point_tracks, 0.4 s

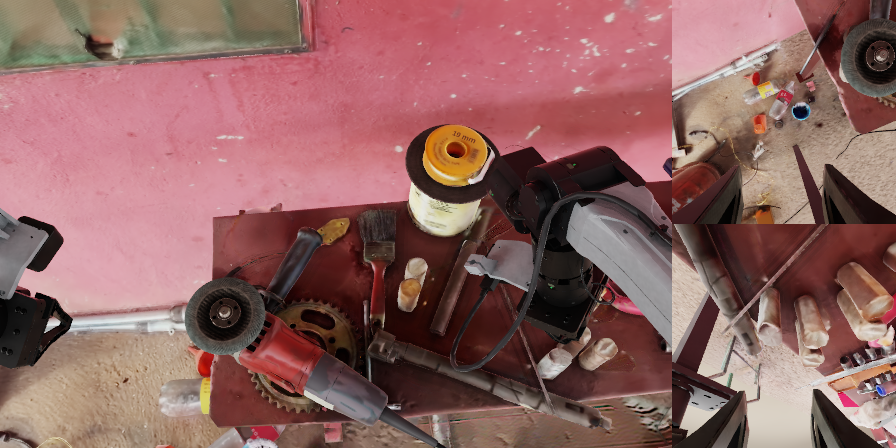R 272 116 721, 30 59 75, 54 -75 37, 38. L -311 97 642, 16 12 98, 94 28 -19, 48. Camera 844, -2 -49 -87
0: (563.0, 267.8, 0.631)
1: (555.5, 342.3, 0.710)
2: (575.1, 302.5, 0.732)
10: (-47.9, 319.1, 0.525)
11: (68.4, 325.8, 0.636)
12: (13.8, 306.0, 0.649)

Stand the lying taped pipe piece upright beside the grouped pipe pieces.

0: (601.7, 259.5, 0.587)
1: (537.1, 346.3, 0.668)
2: (588.1, 270.6, 0.713)
10: (-48.0, 318.9, 0.525)
11: (68.1, 325.7, 0.636)
12: (14.0, 306.1, 0.649)
